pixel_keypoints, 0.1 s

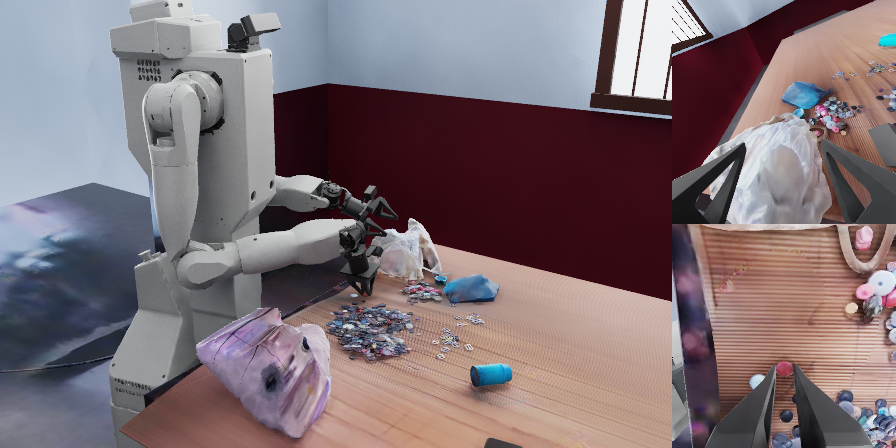R 89 201 1993, 22 82 53, 82 14 -56, 22. L 165 3 2090, 88 44 -20, -45 58 -68, 89. Camera 880, 0 -94 -34

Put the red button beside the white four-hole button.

R521554498526600497535603500
